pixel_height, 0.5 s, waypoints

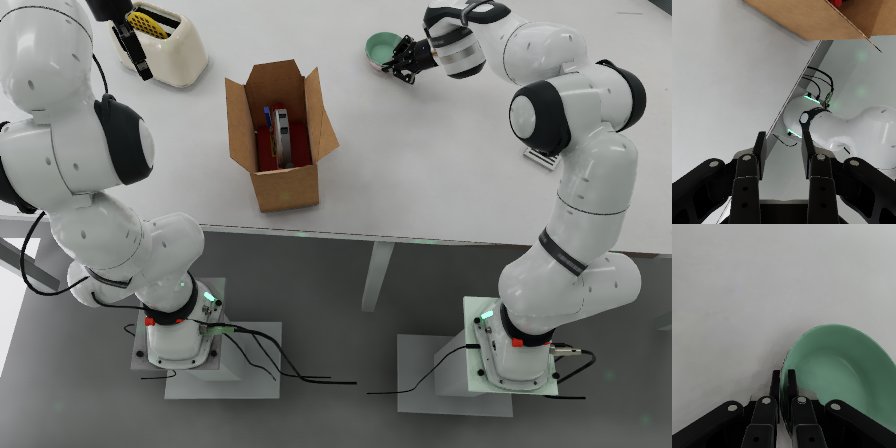R 152 1097 961, -71 66 23, -1 -34 94, 8. L -381 822 704, 25 86 -45, 45 -51 -73, 34. Camera 1129, 1 91 41, 100 -1 0

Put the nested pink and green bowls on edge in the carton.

R375030219463535507492 L144072307500500500501
